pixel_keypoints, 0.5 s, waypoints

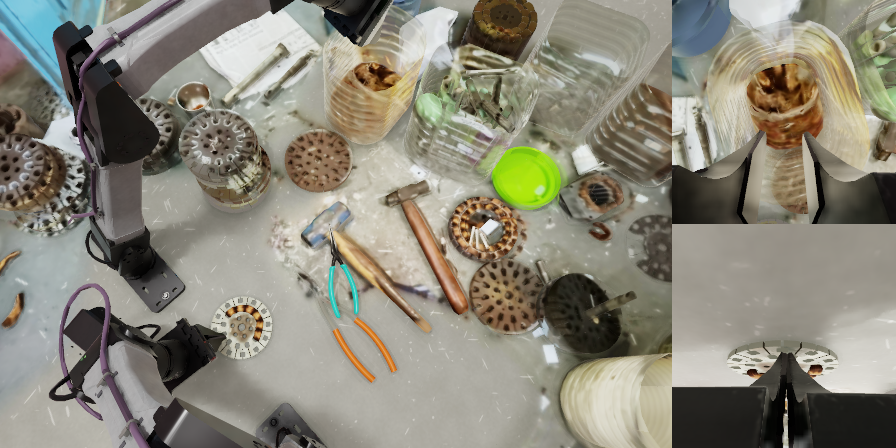R -201 197 760, 17 19 97, -59 -77 26, 0. L 51 -308 709, 56 -17 81, 61 75 -26, 30. Camera 799, 0 -33 -94

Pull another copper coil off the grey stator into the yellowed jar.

R349683513388685510382670511 L391311388470331389445319412
